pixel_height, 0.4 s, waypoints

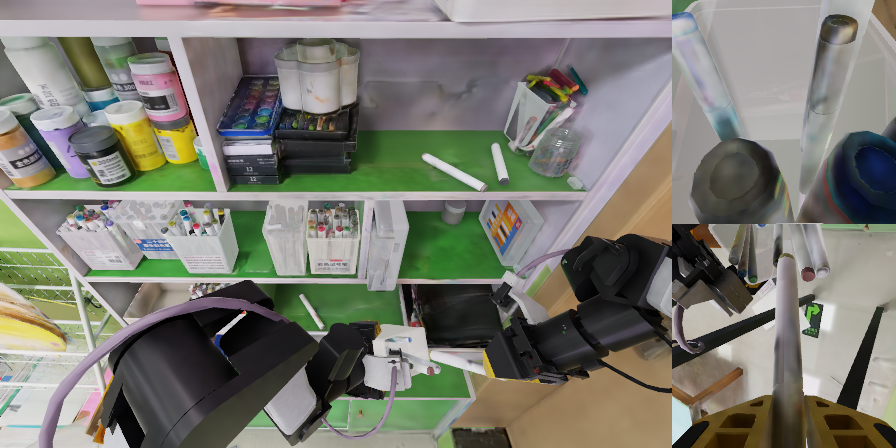R 231 449 176, -49 87 1, 87 49 8, 14. L 87 606 270, 64 54 55, 11 64 -76, 76. Camera 605, 0 68 73, 100 0 0

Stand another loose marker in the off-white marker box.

R465346114487492503486 L379352000500500500458
